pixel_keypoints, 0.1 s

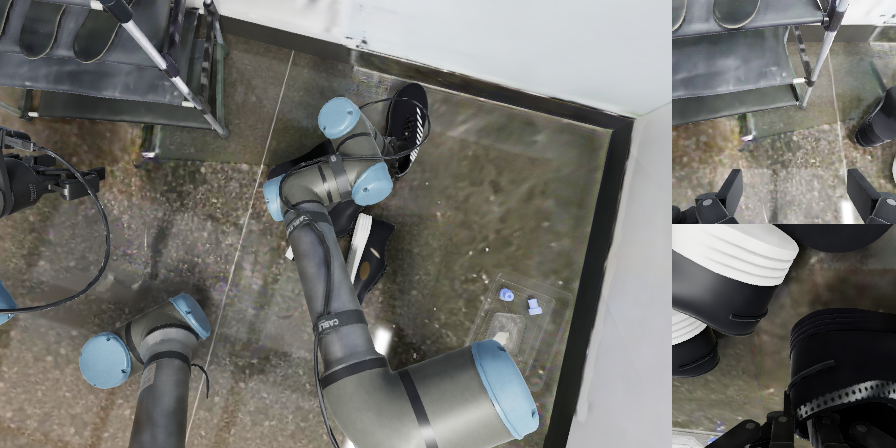R 145 -123 966, 45 21 87, 26 -96 10, 14. L -441 -100 670, 15 -35 92, 96 26 -6, 88. Camera 1079, 0 -10 -100

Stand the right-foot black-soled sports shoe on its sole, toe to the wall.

R540399500556431501559419499
